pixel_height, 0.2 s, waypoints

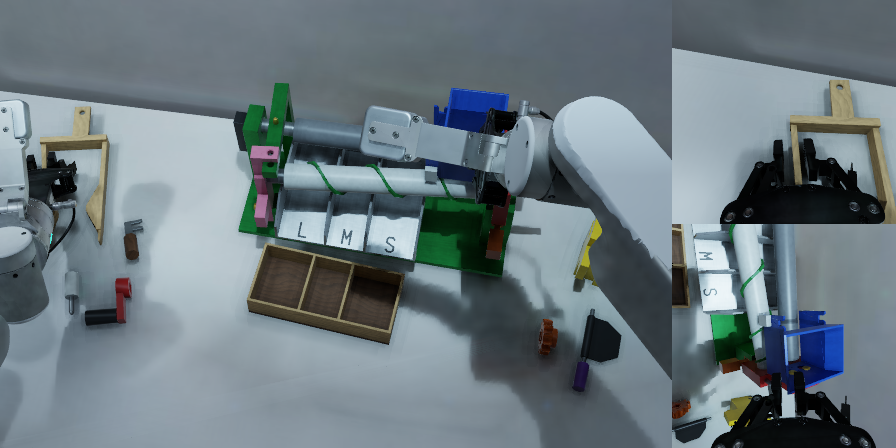R 142 811 532, -12 82 56, 14 -55 83, 11. L -363 1022 659, -14 50 85, 99 0 16, 18. Camera 1043, 0 87 49, 100 0 0

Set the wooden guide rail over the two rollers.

R481157232500500500499 L043161017500500500499
